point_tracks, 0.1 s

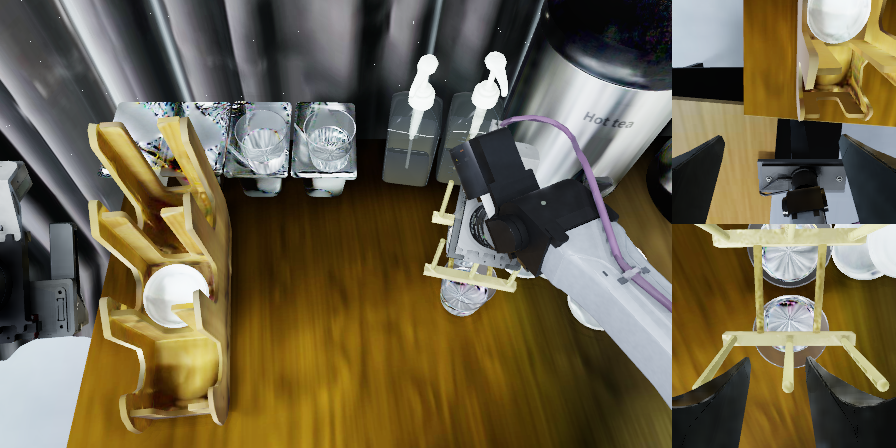R 195 35 725, 11 -1 99, 97 20 -11, 41. L -303 92 523, -6 5 100, 100 -7 6, 87. Camera 812, 0 -51 -86
0: (491.7, 255.3, 0.606)
1: (454.2, 244.5, 0.728)
2: (497.9, 253.3, 0.721)
10: (-45.7, 334.3, 0.403)
11: (89.4, 311.0, 0.526)
12: (-20.2, 319.7, 0.519)

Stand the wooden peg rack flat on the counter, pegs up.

0: (494.1, 258.8, 0.620)
1: (457.2, 250.7, 0.742)
2: (499.4, 258.7, 0.735)
